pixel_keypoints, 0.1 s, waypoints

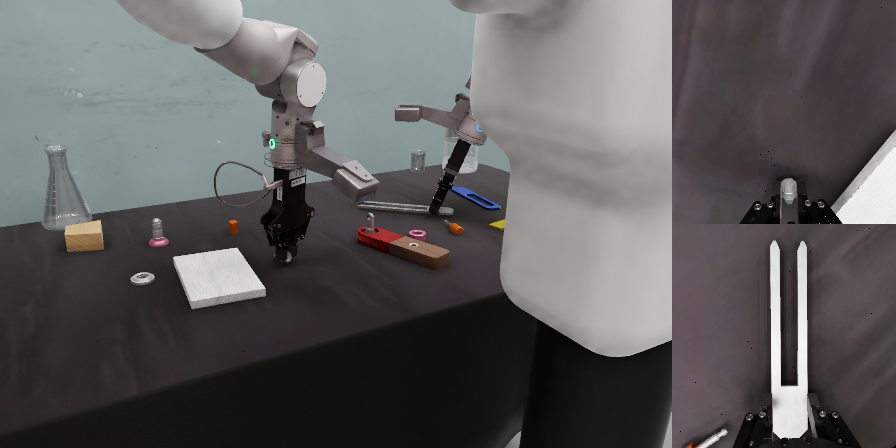R 193 -38 1135, -32 86 41, 29 -32 90, 33. L -76 46 905, -7 92 38, -63 25 -73, 15. Camera 366, 0 -94 -34

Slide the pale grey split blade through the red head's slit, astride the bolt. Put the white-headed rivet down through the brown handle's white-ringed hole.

R626365494599452507599448480 L453406494446520501455515489
